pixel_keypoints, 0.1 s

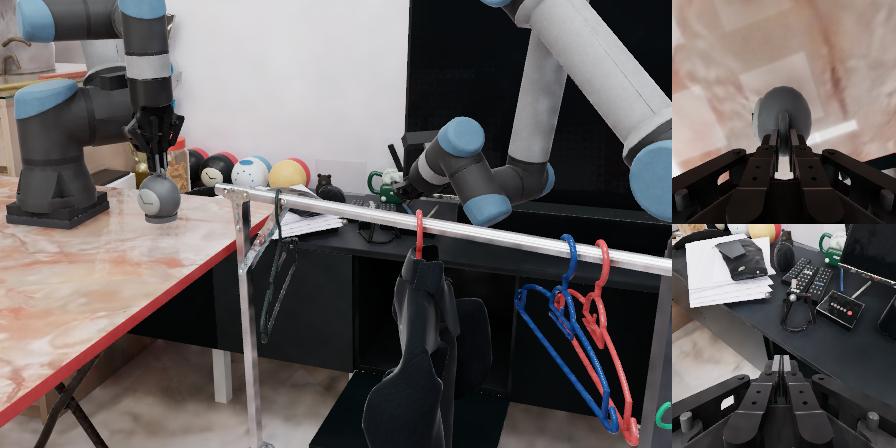R 153 -55 1661, -26 35 90, 94 -11 31, 1. L -321 -111 1421, 1 94 34, 59 -29 76, 8. Camera 1213, 0 -95 -32

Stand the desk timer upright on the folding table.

R593426500568462501576460500 L314314494324411492316415496
